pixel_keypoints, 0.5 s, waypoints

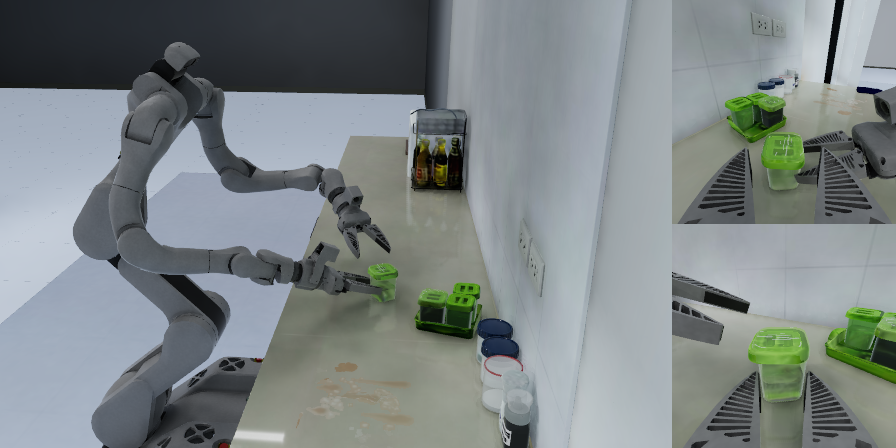R 104 178 1925, 87 20 45, 38 31 -87, 59. L 109 80 1968, 37 64 -67, -91 14 -38, 91. Camera 873, 0 -94 -34

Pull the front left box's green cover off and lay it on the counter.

R500582500533588491539596509 L529523483527568481563559483
